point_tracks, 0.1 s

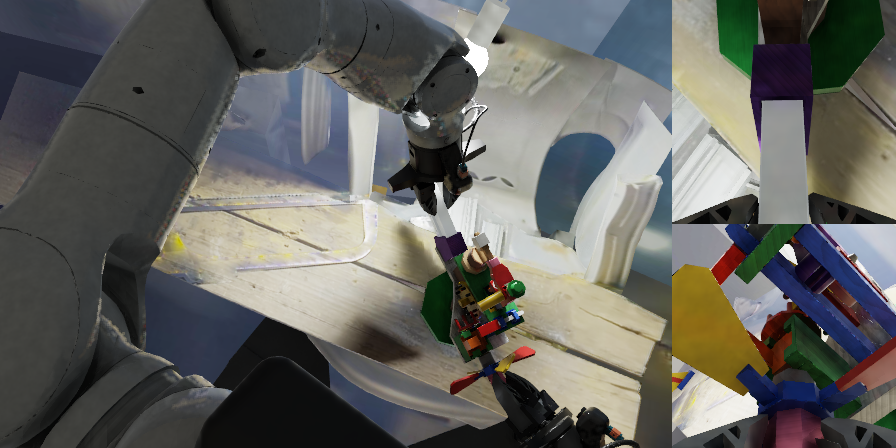R 244 234 844, -57 -70 43, 65 -5 76, 22. L 161 -29 890, 18 62 76, -91 40 -11, 17. Camera 972, 0 -33 -94
0: (561.5, 452.9, 0.792)
1: (495.2, 385.9, 0.828)
2: (507.4, 378.3, 0.860)
10: (436.0, 150.2, 0.798)
11: (429.0, 210.4, 0.887)
12: (450.2, 200.9, 0.892)

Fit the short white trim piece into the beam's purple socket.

0: (561.2, 452.9, 0.792)
1: (498.3, 383.8, 0.836)
2: (504.1, 380.2, 0.852)
10: (438.5, 153.0, 0.798)
11: (435.9, 210.7, 0.888)
12: (447.3, 205.6, 0.890)
